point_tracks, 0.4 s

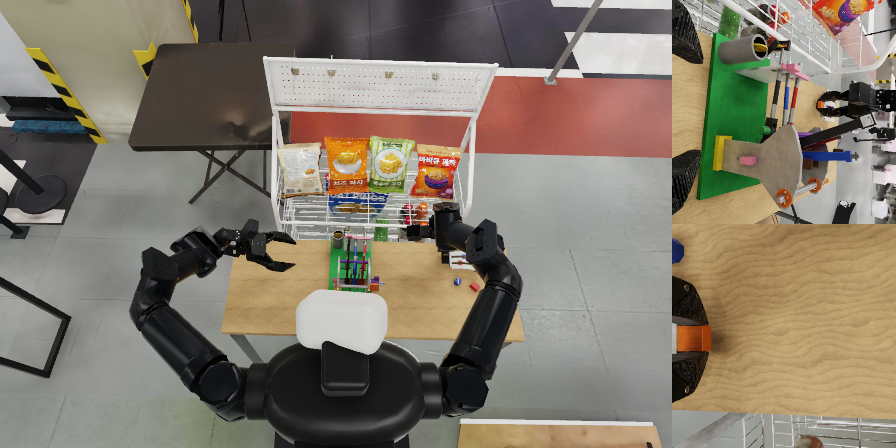R 401 124 1470, 22 51 83, 9 -86 50, 22. L -131 102 1340, 88 20 43, 5 86 -50, 80. Camera 1347, 1 -50 -86
0: (445.2, 242.2, 1.370)
1: (445.3, 262.8, 1.459)
2: (444.8, 252.6, 1.480)
10: (262.4, 248.4, 1.287)
11: (296.8, 268.3, 1.314)
12: (296.7, 241.4, 1.365)

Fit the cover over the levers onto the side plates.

0: (446.1, 240.7, 1.358)
1: (446.0, 258.9, 1.452)
2: (445.8, 254.0, 1.462)
10: (262.4, 248.5, 1.288)
11: (296.8, 268.4, 1.314)
12: (296.7, 241.4, 1.365)
